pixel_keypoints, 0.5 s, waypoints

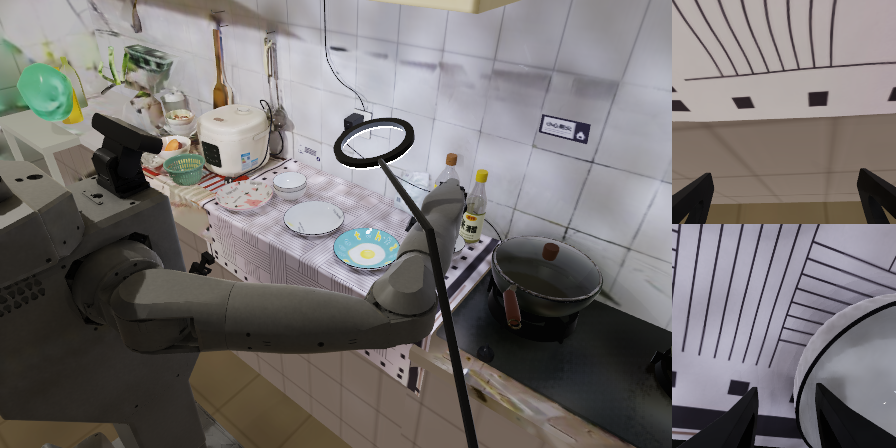R 296 86 1269, 4 74 68, 35 -64 68, 36. L -417 189 1592, 49 -1 87, 76 49 -43, 89. Base. Camera 838, 0 -83 -56

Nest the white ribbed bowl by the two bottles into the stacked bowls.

R610499501604553504607537499 B500500500
